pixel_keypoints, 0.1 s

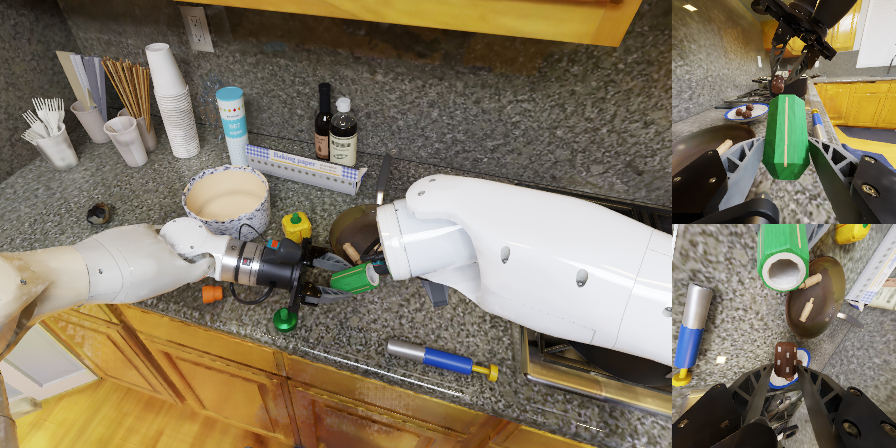R 153 63 651, 21 19 96, -16 -96 22, 26. L 21 108 701, 97 22 7, -13 76 -64, 46. Camera 668, 0 -69 -72

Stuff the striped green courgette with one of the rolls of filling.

R576549473581563483578546473 L447566499512594519513580478
